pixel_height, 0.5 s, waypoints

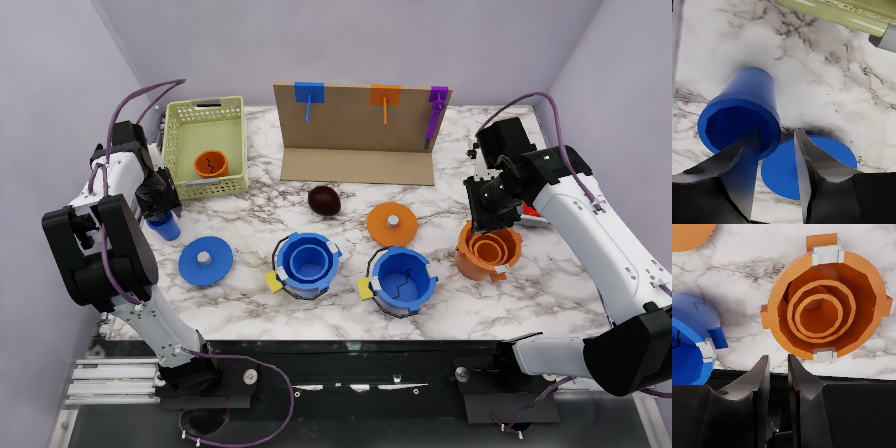R 285 660 365, 0 95 32, 99 -4 12, 15. L -390 768 461, -13 95 29, 92 0 40, 29. Camera 852, 0 87 49, 100 0 0

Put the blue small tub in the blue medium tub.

R479226192500500500499 L170212079502500501499
